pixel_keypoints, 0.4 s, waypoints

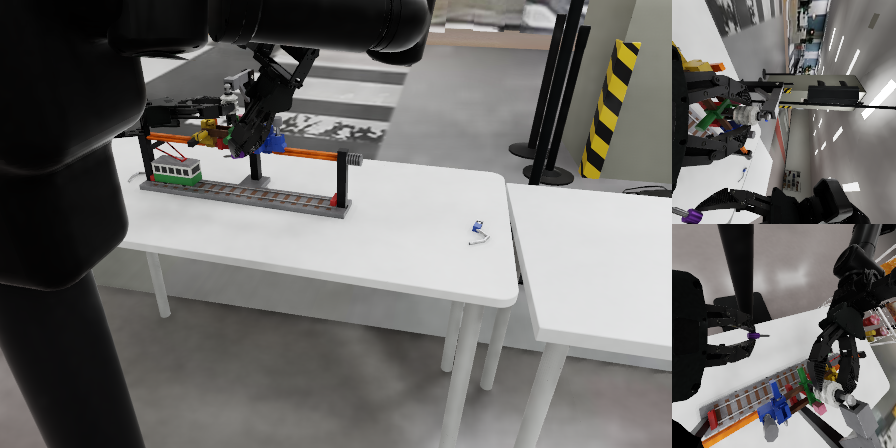R -196 -149 971, -51 73 47, 52 -18 84, 14. L -250 -275 1089, 88 -21 44, 48 42 -77, 35. Camera 559, 1 -86 -50

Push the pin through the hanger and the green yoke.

R431319500402393506409392494 L339330500394323513391320488
